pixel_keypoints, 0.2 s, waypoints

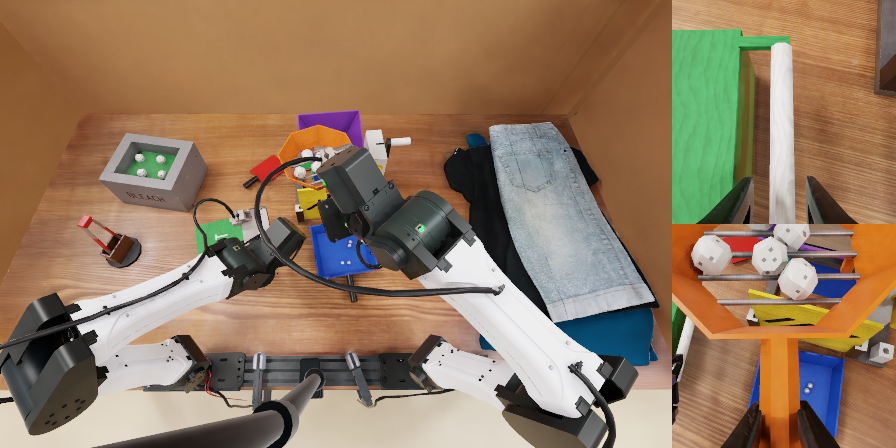R 7 -38 576, -27 -23 94, 92 -34 18, 16. L -167 49 759, -17 -18 97, 97 -22 13, 26. Camera 805, 0 -46 -89

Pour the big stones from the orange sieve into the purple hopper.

R507462507485444509496440503 L425555500439529501416537499
